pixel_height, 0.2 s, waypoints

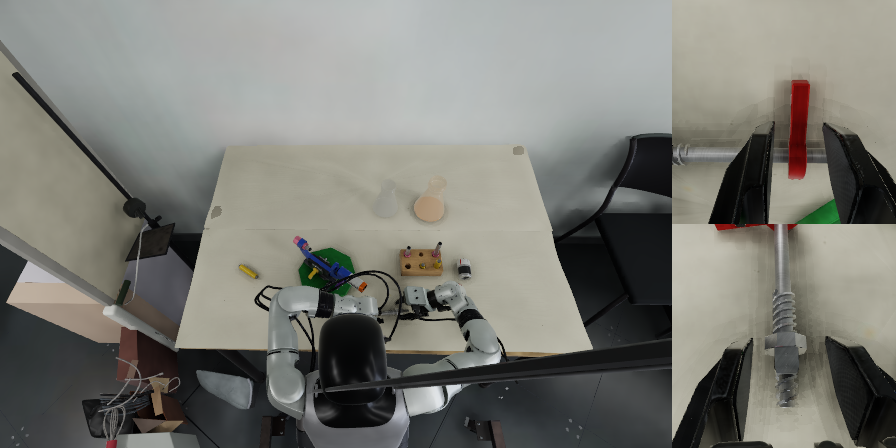R 159 1035 349, -77 63 -6, -8 0 100, 41. L 50 1028 307, -4 100 8, -100 -3 -9, 27. Camera 1053, -2 85 53, 100 3 0

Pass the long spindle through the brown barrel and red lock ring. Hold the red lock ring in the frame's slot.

R398312011499499499501 L363325017499500500501
